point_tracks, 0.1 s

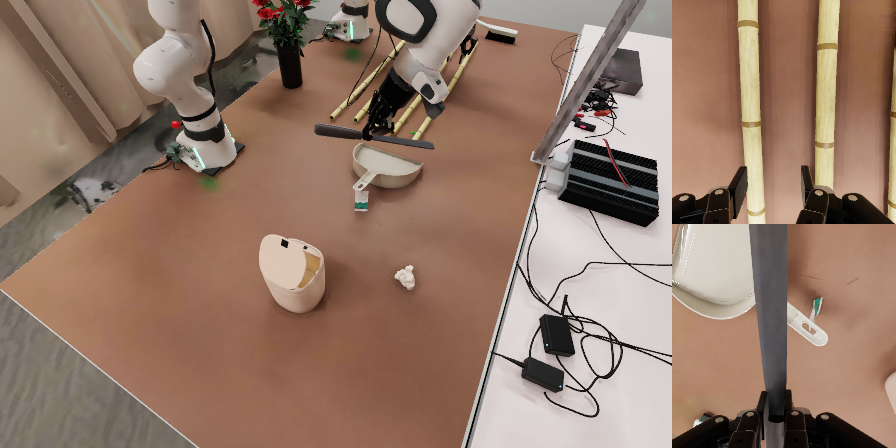R 80 -229 838, -42 52 74, 9 84 -53, 17. L 494 -686 1383, 3 62 78, -87 -37 32, 48. Camera 770, -3 -61 -79
0: (393.6, 95.4, 0.749)
1: (366.4, 128.6, 0.848)
2: (368.5, 138.8, 0.828)
10: (462.1, 28.6, 1.290)
11: (446.4, 58.1, 1.394)
12: (462.5, 61.5, 1.372)

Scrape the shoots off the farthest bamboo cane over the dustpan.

0: (393.7, 95.3, 0.749)
1: (366.9, 130.7, 0.844)
2: (368.1, 136.3, 0.833)
10: (465.2, 32.5, 1.287)
11: (448.8, 61.4, 1.392)
12: (465.0, 65.0, 1.372)
